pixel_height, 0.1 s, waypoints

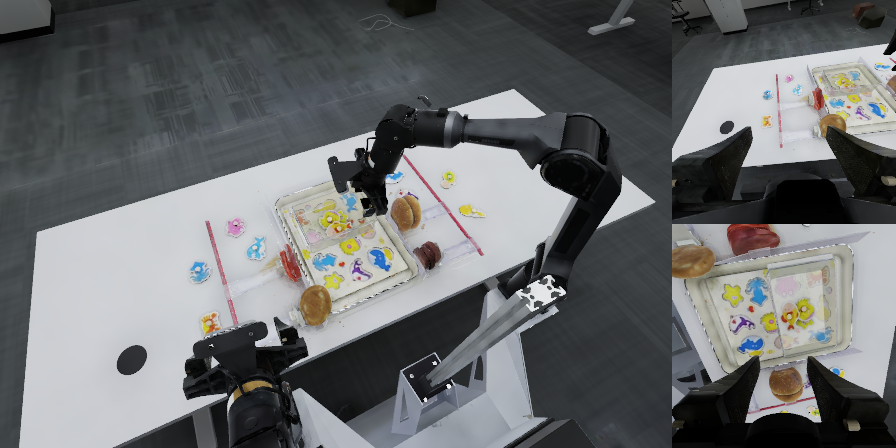R 61 584 474, -10 99 7, -25 -9 96, 60. L -142 522 155, -33 60 73, 93 9 35, 100. Camera 748, 0 82 57, 100 0 0

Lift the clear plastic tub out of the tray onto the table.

R347223094499481489485
